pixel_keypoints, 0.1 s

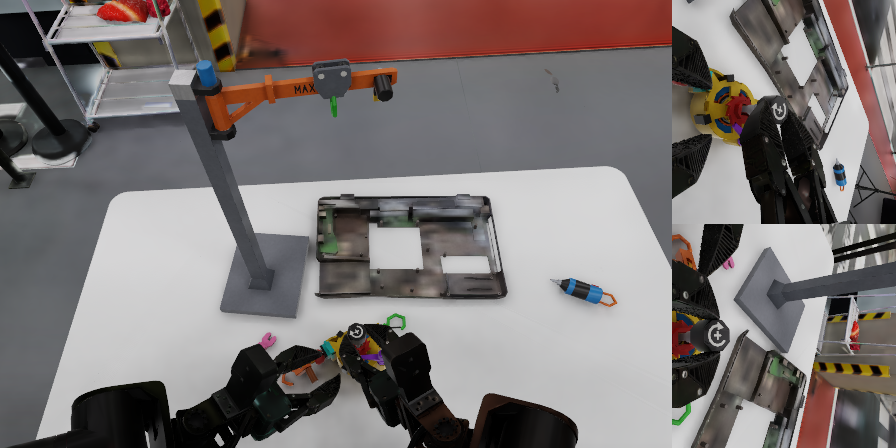R 36 182 764, -40 -36 85, 88 -41 24, 30. L -15 235 764, 67 -14 73, 64 61 -47, 43. Camera 845, -5 -56 -82

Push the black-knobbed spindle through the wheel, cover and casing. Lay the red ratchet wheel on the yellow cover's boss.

R558736504516670508527662499 L435758500504737498478690501
